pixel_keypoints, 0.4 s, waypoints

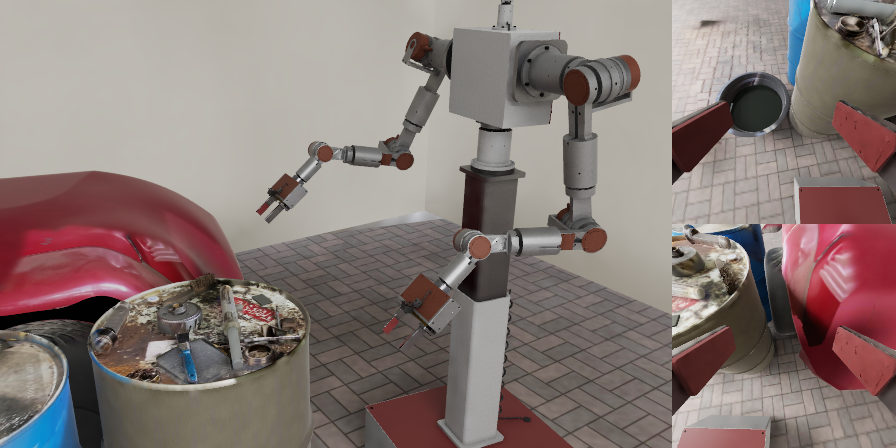R -244 -31 2224, -69 72 -7, -40 -30 86, 84. L 147 275 1570, -67 74 -1, -39 -34 86, 84. Base. Camera 887, 0 -94 -34

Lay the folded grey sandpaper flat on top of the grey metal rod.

R454449500 L593614500 B519500510
